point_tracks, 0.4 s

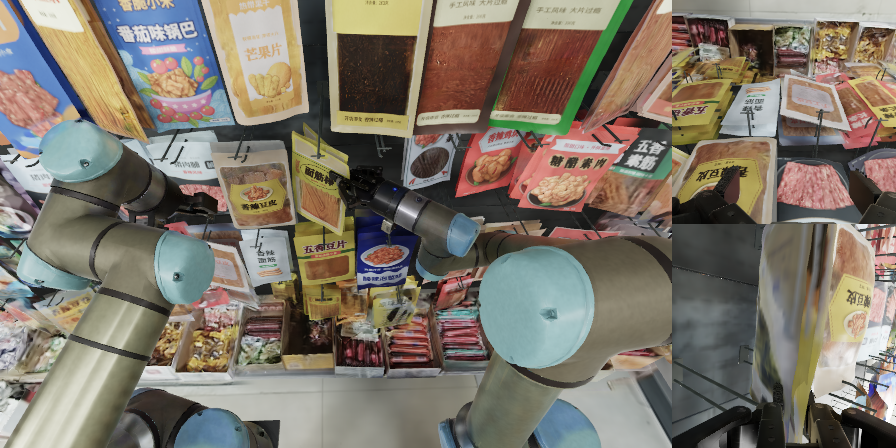R 2 -114 780, -80 -46 39, -60 65 -47, 17. L -300 -20 703, 0 21 98, -100 3 0, 87. Camera 1718, -3 -66 -75
0: (382.1, 196.0, 0.734)
1: (341.6, 168.8, 0.789)
2: (331.9, 178.3, 0.771)
10: (159.4, 197.4, 0.586)
11: (162.7, 215.1, 0.703)
12: (215.4, 213.5, 0.703)

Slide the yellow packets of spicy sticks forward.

0: (382.1, 196.0, 0.733)
1: (341.5, 168.9, 0.788)
2: (332.0, 178.3, 0.771)
